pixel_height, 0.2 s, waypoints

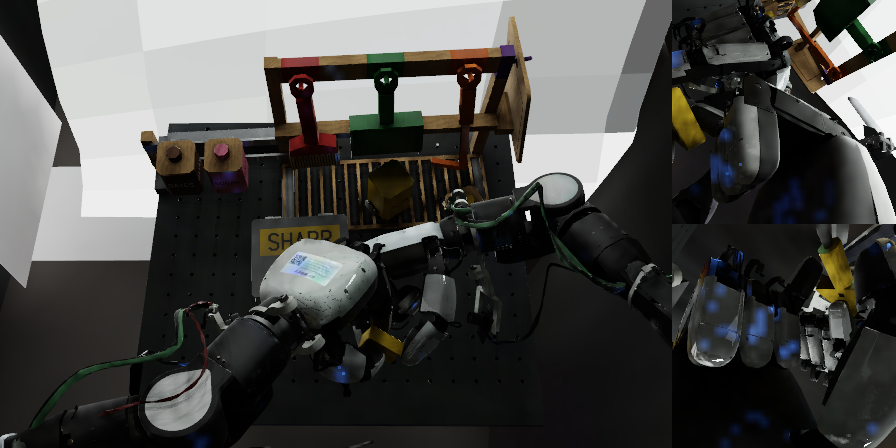R 40 686 181, -42 -46 -78, 90 -32 -29, 28, tips 51 106 74, 54 53 78, 28 80 14, 41 79 -2, 54 79 -14. L 30 655 179, 82 51 -25, 29 0 96, 13, tips 39 -92 72, 38 -53 73, 23 -73 15, 37 -72 0, 53 -72 -12. Camera 851, -2 90 43, 100 2 0

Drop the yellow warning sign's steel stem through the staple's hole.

R394338164500501501507t500499500i500501500m500500500 L378340196501500501487t500500500l500500500
